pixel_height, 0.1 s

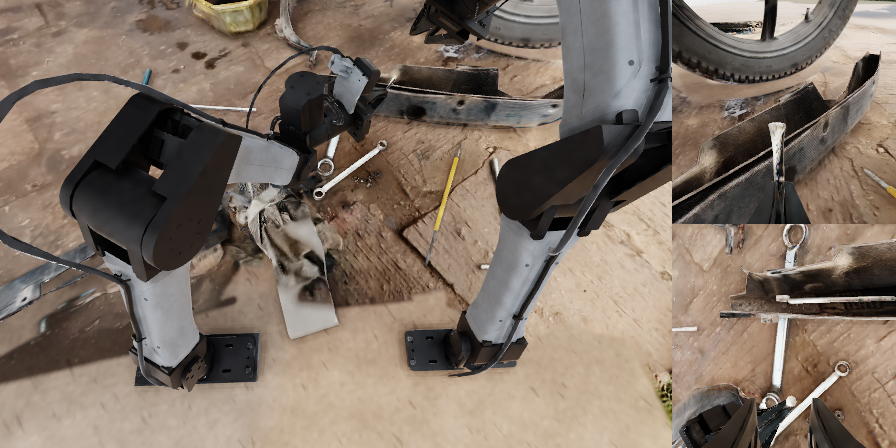R 148 322 446, -36 84 41, 90 43 -9, 27. L 92 422 410, 80 8 59, 60 -1 -80, 4. Camera 598, 2 94 33, 100 -2 0

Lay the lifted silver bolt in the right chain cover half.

R424031276500500500501 L388072215511494493496
